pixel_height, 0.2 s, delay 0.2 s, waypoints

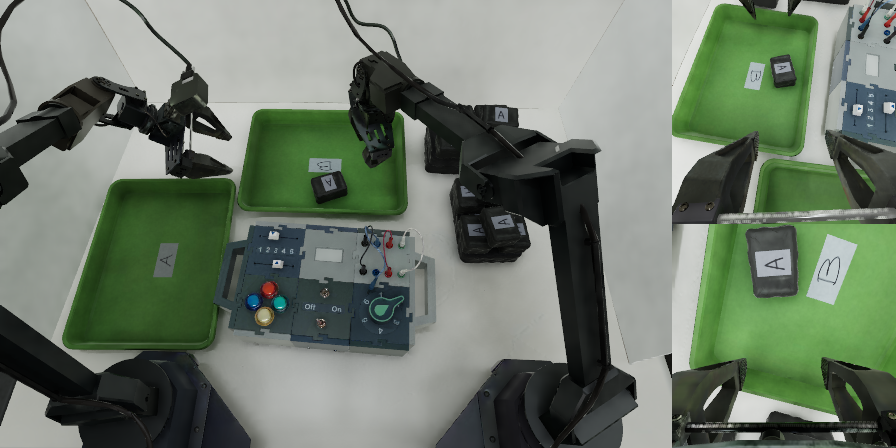R 49 637 483, -1 100 0, -25 0 97, 66. L -214 556 420, 66 74 9, 13 0 -99, 67. Camera 746, -2 90 44, 100 2 0

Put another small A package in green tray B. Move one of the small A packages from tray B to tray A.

R431115162499517499501 L268146194500487501500
